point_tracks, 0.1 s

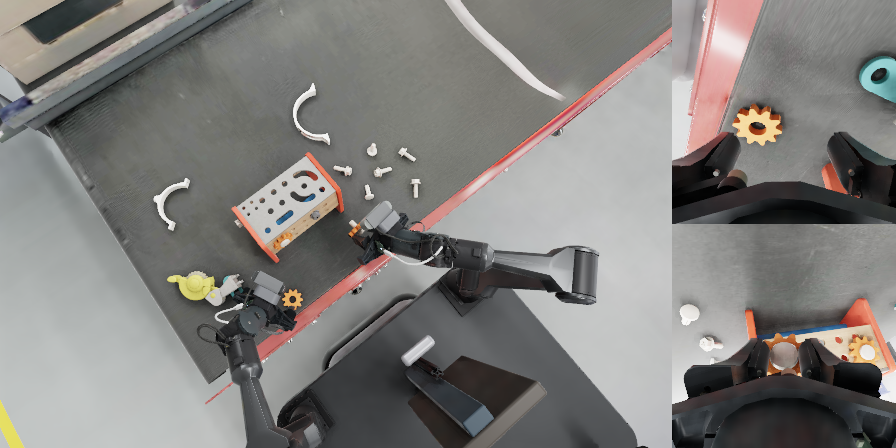R 70 24 898, -58 -12 81, -67 63 -39, 25. L -159 204 936, 17 -5 98, -89 -43 13, 71. Camera 1021, 1 -23 -97
0: (398.9, 241.5, 0.801)
1: (370.0, 227.9, 0.906)
2: (358.3, 239.6, 0.889)
10: (256.7, 317.0, 0.817)
11: (259.3, 294.8, 0.941)
12: (289.9, 310.7, 0.930)

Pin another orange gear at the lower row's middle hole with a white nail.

0: (393.4, 240.4, 0.803)
1: (363.7, 229.6, 0.906)
2: (358.5, 234.9, 0.899)
10: (255.3, 316.5, 0.823)
11: (256.6, 294.4, 0.946)
12: (287.6, 310.3, 0.937)
